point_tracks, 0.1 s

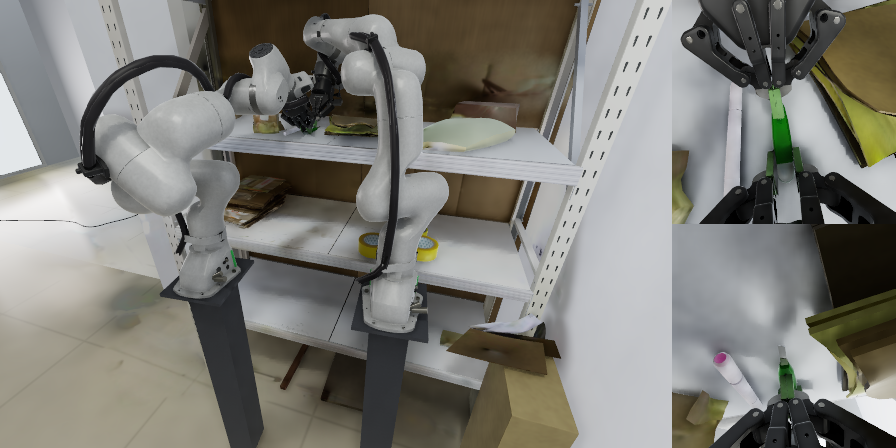R -82 -377 1189, -21 98 -3, 92 19 -35, 0. L -106 -341 1142, 27 35 90, 92 19 -35, 20. Camera 681, 0 -88 -47
0: (321.0, 93.0, 1.192)
1: (311.7, 123.6, 1.192)
2: (316.5, 124.1, 1.185)
10: (293.7, 107.1, 1.035)
11: (311.5, 130.1, 1.135)
12: (301.7, 129.2, 1.149)

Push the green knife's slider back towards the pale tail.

0: (320.9, 95.9, 1.195)
1: (311.7, 126.4, 1.196)
2: (316.5, 126.8, 1.189)
10: (293.9, 108.1, 1.037)
11: (309.0, 131.0, 1.141)
12: (304.1, 130.5, 1.148)
